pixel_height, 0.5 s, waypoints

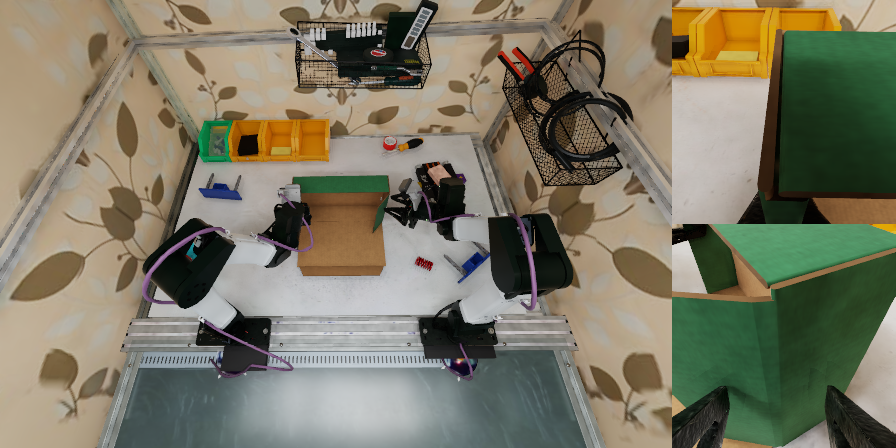R 143 725 469, -81 35 46, 49 0 87, 48. L -152 727 493, -1 35 94, 100 1 1, 8. Camera 840, -3 87 49, 100 4 0

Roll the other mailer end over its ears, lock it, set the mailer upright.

R390205115500499501501 L297200113500502499492
